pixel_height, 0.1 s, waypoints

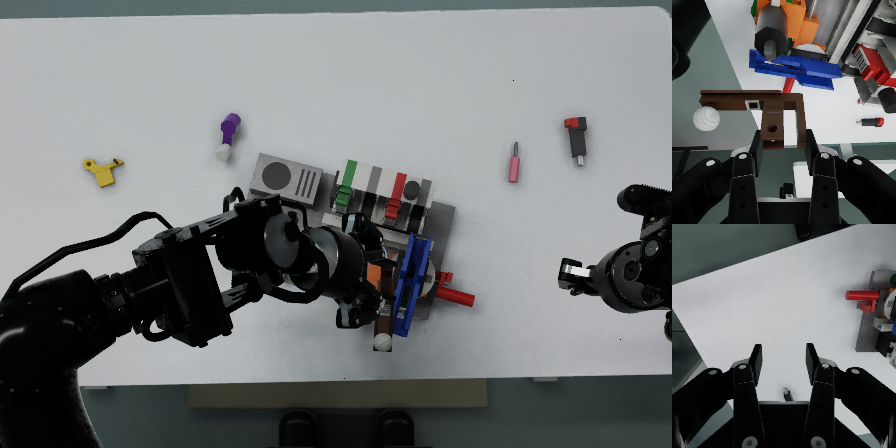R 328 1029 130, -1 100 2, -97 -1 26, 46. L 63 1019 142, 54 84 -4, 6 0 100, 40. Camera 1243, 0 98 21, 100 0 0

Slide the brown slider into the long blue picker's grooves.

R595292212500500501499 L399325164500514503460
